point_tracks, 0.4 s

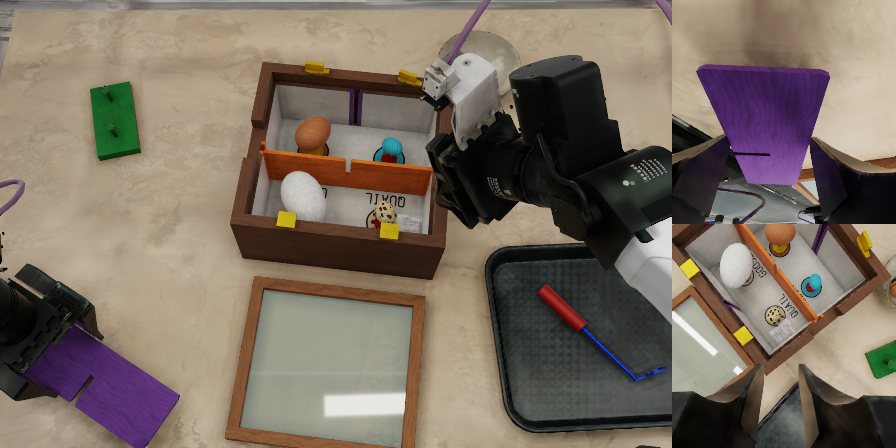R 126 -43 716, -49 -17 85, 71 -65 28, 33. L -325 162 801, 2 44 90, 53 -77 36, 76. Camera 855, 0 -40 -92
0: (537.0, 200.6, 0.614)
1: (436.8, 200.2, 0.708)
2: (469.2, 169.0, 0.723)
10: (21.4, 328.8, 0.693)
11: (92.0, 325.9, 0.819)
12: (38.4, 392.7, 0.784)

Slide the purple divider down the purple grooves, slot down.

0: (537.0, 200.7, 0.614)
1: (436.5, 200.5, 0.708)
2: (469.4, 168.9, 0.723)
10: (21.9, 330.2, 0.693)
11: (89.5, 331.7, 0.816)
12: (42.3, 391.0, 0.784)
